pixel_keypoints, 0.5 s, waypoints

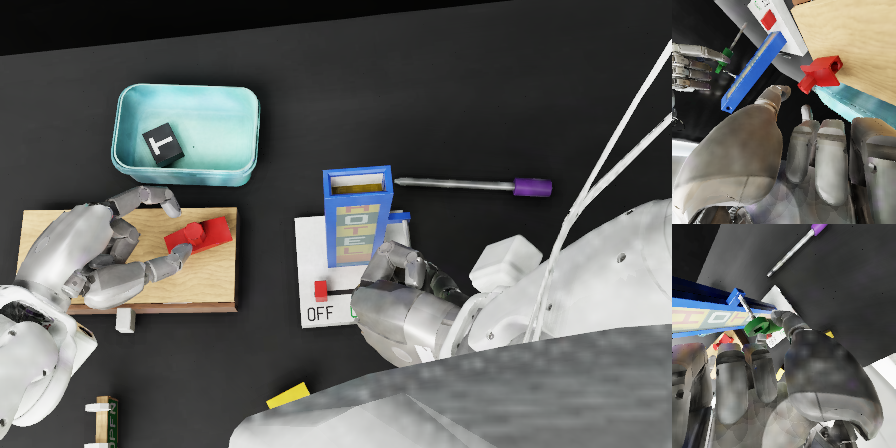R 70 45 740, 5 -53 85, 99 -6 -9, 17, tips -42 -83 194, -42 -109 196, -24 -79 96, -4 -83 91, 16 -88 80. L -169 8 797, 77 -9 63, -34 -89 30, 32, tips -45 74 197, -44 113 197, -25 76 99, -5 79 94, 14 82 84. Camera 871, 0 -31 -95

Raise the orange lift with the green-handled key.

R576700491557576492587574493t500500500l500500500 L224527489331475491345546490t500500500i500500500
